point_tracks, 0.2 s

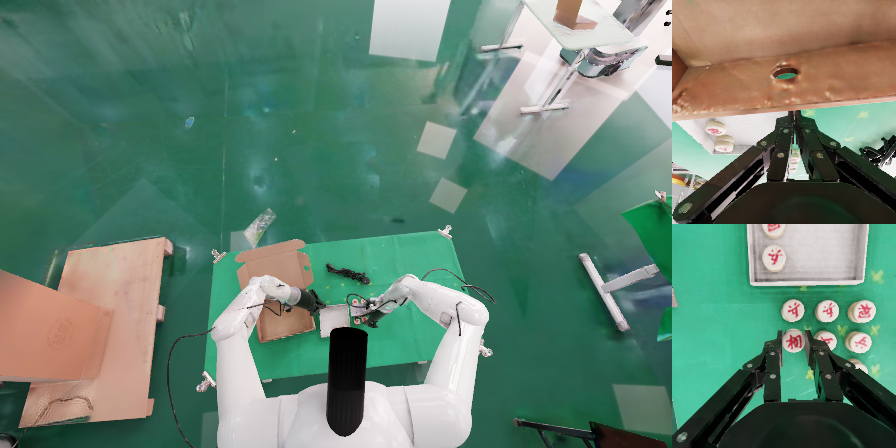R 125 414 1359, -25 50 83, -9 -87 49, 24. L -57 370 1413, 46 38 80, -9 -88 47, 2. Camera 1442, -2 -48 -88
0: (374.8, 312.0, 1.260)
1: (365.6, 324.5, 1.348)
2: (364.2, 314.2, 1.370)
10: (309.3, 301.1, 1.317)
11: (323.3, 303.7, 1.418)
12: (323.6, 308.5, 1.408)

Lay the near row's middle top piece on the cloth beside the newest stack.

0: (376.3, 312.7, 1.269)
1: (367.0, 324.7, 1.358)
2: (365.8, 315.4, 1.378)
10: (309.2, 301.2, 1.317)
11: (323.2, 303.9, 1.417)
12: (323.5, 308.3, 1.408)
